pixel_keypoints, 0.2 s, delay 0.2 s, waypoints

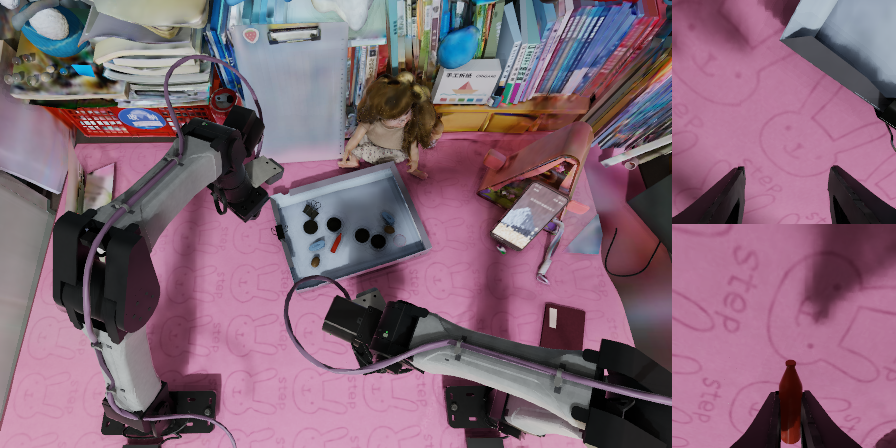R 80 230 728, 0 37 93, 93 -34 14, 10. L -184 -32 811, 0 37 93, 77 60 -23, 41. Camera 822, 0 -37 -93

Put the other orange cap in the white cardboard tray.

R544635509533654508542648507 L397436500421488501402465499
